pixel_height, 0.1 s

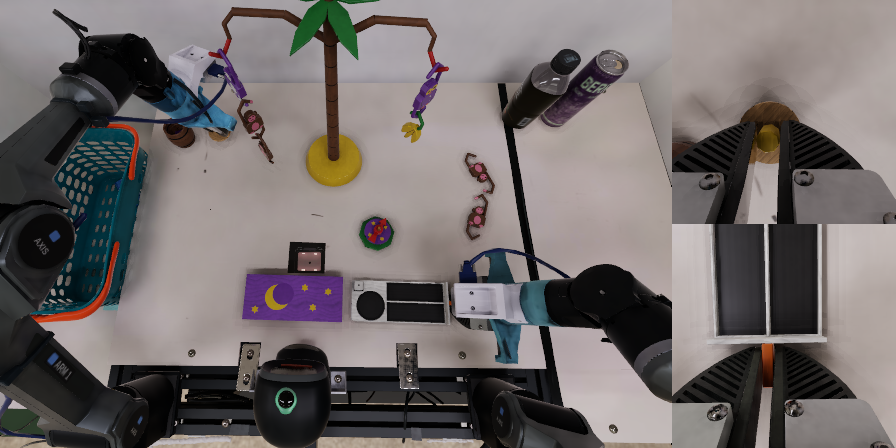R 214 565 14, -33 94 1, 4 1 100, 7. L -250 544 363, 10 96 24, 92 0 -38, 14. Camera 583, -1 96 28, 100 1 0

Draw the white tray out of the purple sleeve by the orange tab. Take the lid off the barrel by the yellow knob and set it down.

R459302020501500499496 L221130028501501500498
